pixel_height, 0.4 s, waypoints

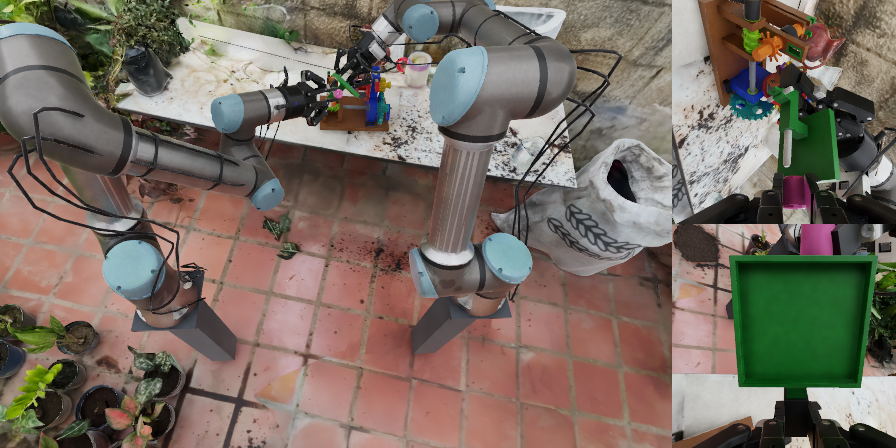R 18 755 891, -66 70 -28, -75 -61 26, 20. L 6 684 776, 75 32 58, -11 -81 58, 21. Camera 944, 2 87 50, 100 -2 0

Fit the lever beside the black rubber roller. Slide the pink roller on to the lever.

R336085192500499501480 L336096257505503502480
